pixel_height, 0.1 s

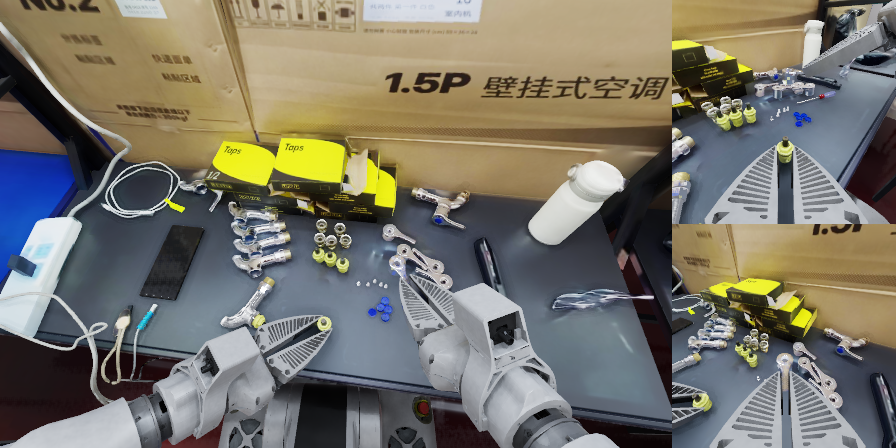R 103 464 181, -26 58 77, 95 0 32, 9. L -39 534 135, 69 51 52, 60 0 -80, 17. Camera 562, -2 85 53, 100 2 0

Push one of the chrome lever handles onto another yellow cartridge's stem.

R410286098500500500491 L321332026500501500483
